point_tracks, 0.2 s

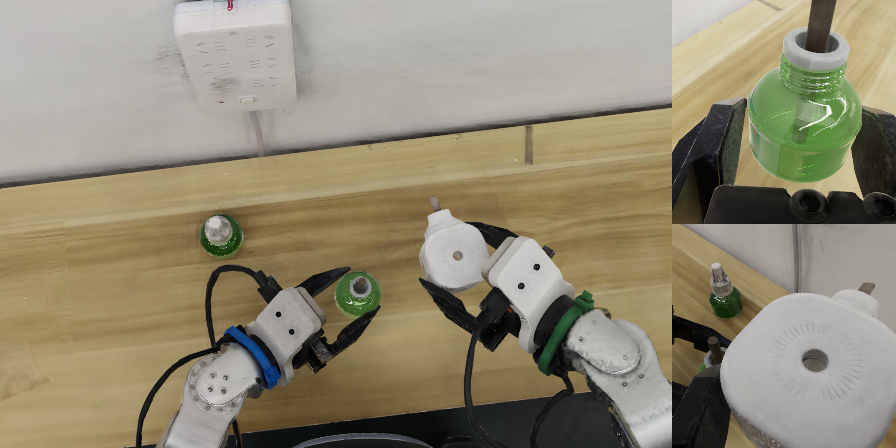R 105 32 881, -70 -47 54, 64 -74 19, 61. L 20 71 974, 76 -48 45, 60 77 -19, 43. Camera 1043, 0 -23 -97
0: (564.4, 330.7, 0.817)
1: (425.1, 294.5, 0.874)
2: (481.1, 226.7, 0.889)
10: (260.2, 361.6, 0.920)
11: (375.7, 320.7, 0.968)
12: (337.1, 270.7, 0.980)

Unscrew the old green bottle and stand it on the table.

0: (565.9, 349.4, 0.845)
1: (453.9, 282.8, 0.910)
2: (485.4, 253.6, 0.916)
10: (274.6, 376.2, 0.926)
11: (371.5, 313.4, 0.980)
12: (358.5, 298.2, 0.984)
